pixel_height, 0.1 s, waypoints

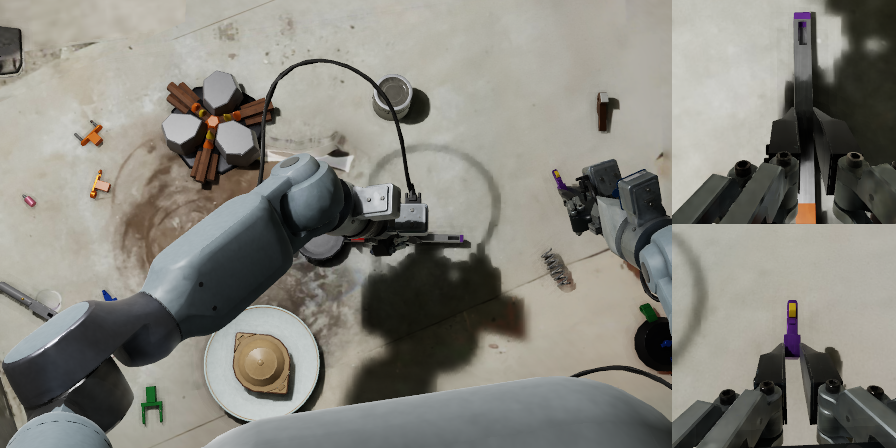R 350 1150 291, -21 84 50, 93 1 38, 11. L 127 1185 227, 56 83 -2, -3 0 -100, 11. Camera 1204, 0 98 20, 100 0 0

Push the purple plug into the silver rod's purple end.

R551205050500467501489 L419237020501500500489
